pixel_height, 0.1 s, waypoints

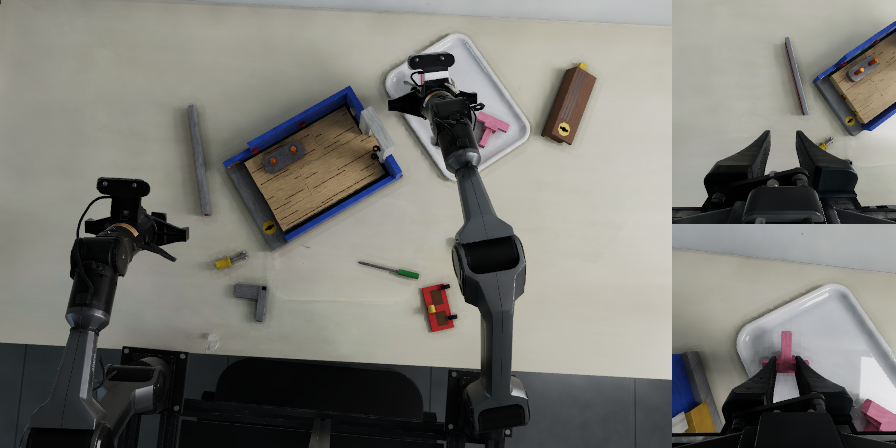R 174 1282 437, -5 88 48, 100 2 9, 25. L -315 1157 174, 6 92 38, 100 -2 -9, 35. Camera 1315, 0 99 14, 100 0 0

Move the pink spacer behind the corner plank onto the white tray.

R426093033502500499475 L148219158501500501501
